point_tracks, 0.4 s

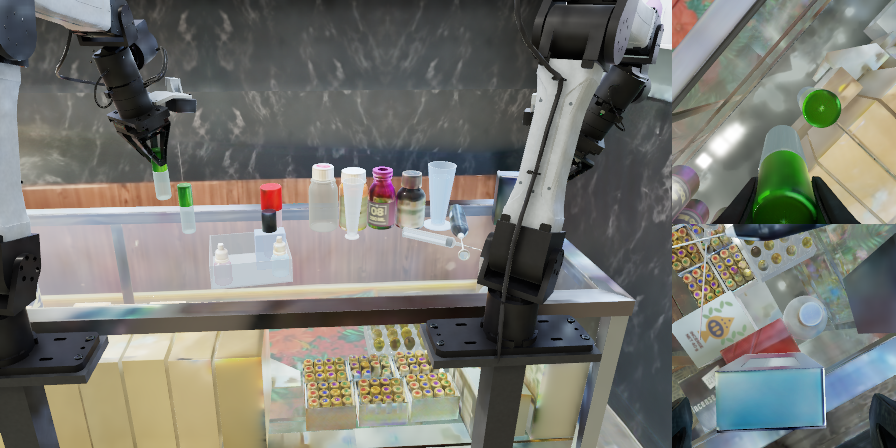R 369 -83 907, -40 77 50, 40 -35 85, 81. L -319 -120 950, 18 79 58, 74 29 -61, 25. Camera 409, 0 -92 -39
0: (598.8, 113.7, 0.847)
1: (551.5, 183.8, 0.865)
2: (555.0, 167.7, 0.950)
10: (128.9, 93.4, 0.880)
11: (163.0, 159.1, 0.936)
12: (149.7, 153.9, 0.964)

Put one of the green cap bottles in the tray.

0: (598.8, 113.7, 0.847)
1: (551.4, 183.8, 0.864)
2: (554.9, 167.6, 0.950)
10: (137.6, 75.3, 0.808)
11: (171.0, 148.9, 0.861)
12: (158.8, 144.7, 0.885)
